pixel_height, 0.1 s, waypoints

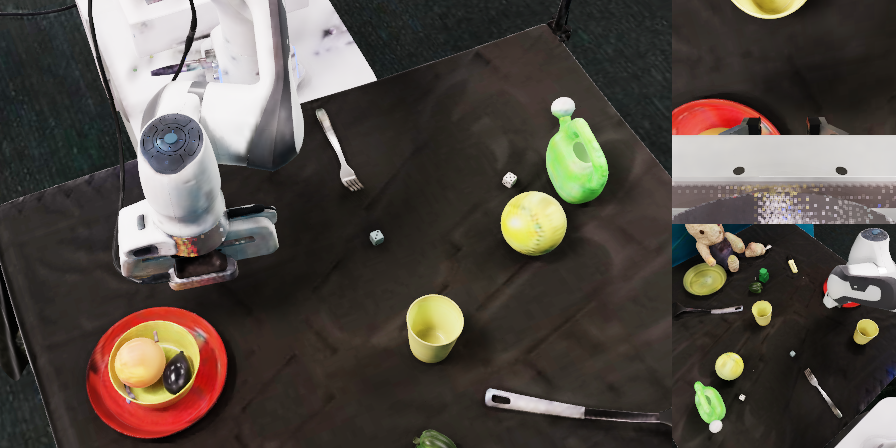R -174 1021 595, 0 100 2, 98 0 22, 40. Camera 1126, 0 84 55, 100 0 0

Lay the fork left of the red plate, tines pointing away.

R237224113498499503499
